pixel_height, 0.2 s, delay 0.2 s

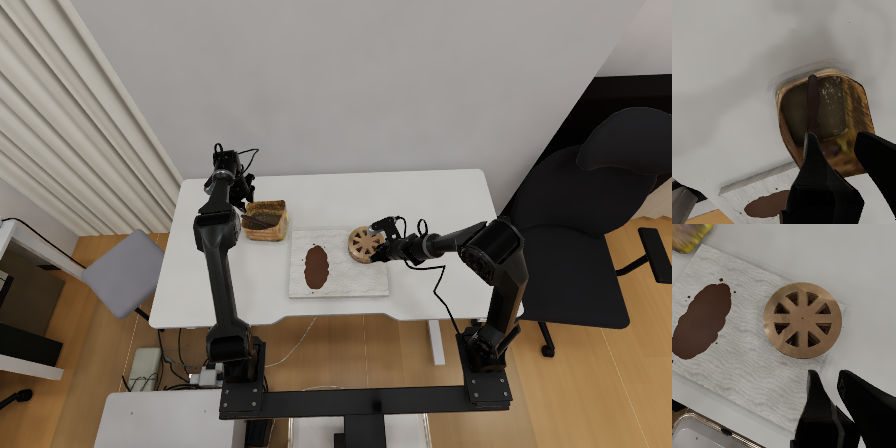R 122 1005 498, -24 87 43, 90 3 44, 22. L -330 1004 673, 2 100 -2, 41 0 91, 37. Camera 1166, -2 86 51, 100 3 0

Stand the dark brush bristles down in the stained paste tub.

R384250161500500500499 L247209132499479495501
